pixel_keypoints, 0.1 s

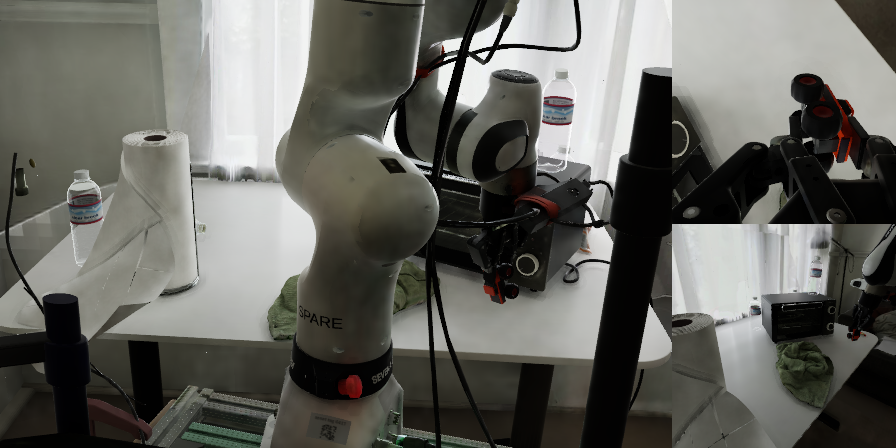R 268 77 1278, 4 83 55, -77 38 -52, 36. Camera 679, 0 -92 -38

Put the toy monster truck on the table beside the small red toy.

R691493502684577497676584512
